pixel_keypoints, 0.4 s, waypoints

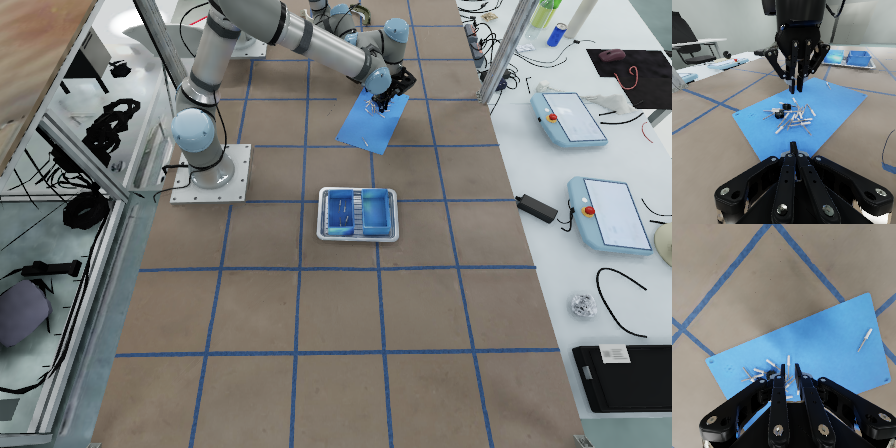R 179 -439 1319, -1 48 88, -70 62 -35, 18. L 126 -547 1410, 36 92 13, -90 38 -21, 0. Camera 993, 0 -48 -88

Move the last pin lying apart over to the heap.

R536327449536364450530367456 L521255500
